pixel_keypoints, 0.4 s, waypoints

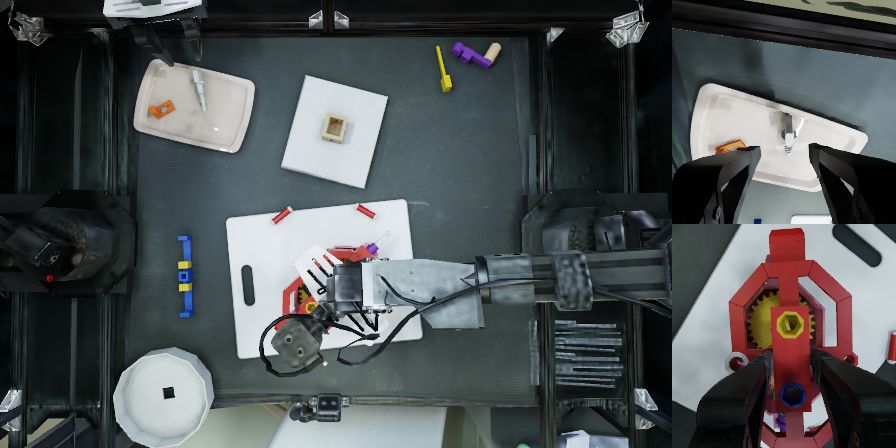R -19 117 566, -30 26 92, -67 -75 -1, 28. L -278 -303 637, 4 34 94, 99 -14 1, 42. Camera 701, 1 -3 -100

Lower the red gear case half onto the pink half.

R532597452504615459496600459 L311160499366249500330256500
